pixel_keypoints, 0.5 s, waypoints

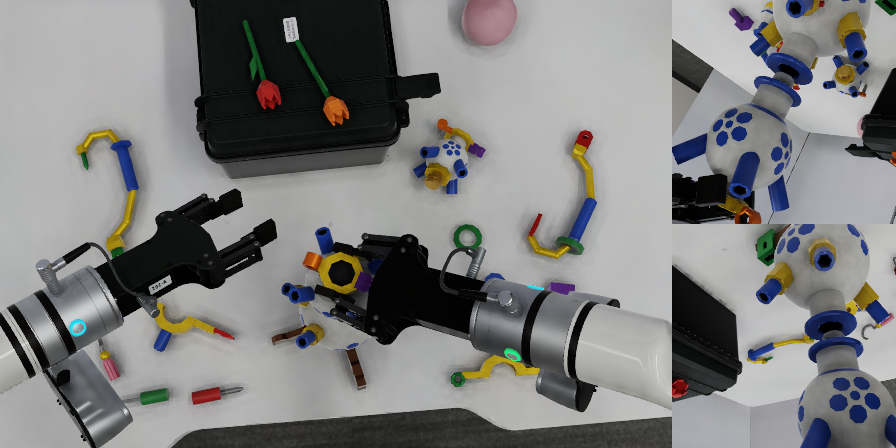R 6 44 725, -81 -19 56, -38 89 -25, 36. L -84 -3 750, 78 -45 42, -62 -49 61, 51. Camera 977, 0 -27 -96

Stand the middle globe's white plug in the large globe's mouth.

R630626504510560497502591510 L288592500385464502431527498
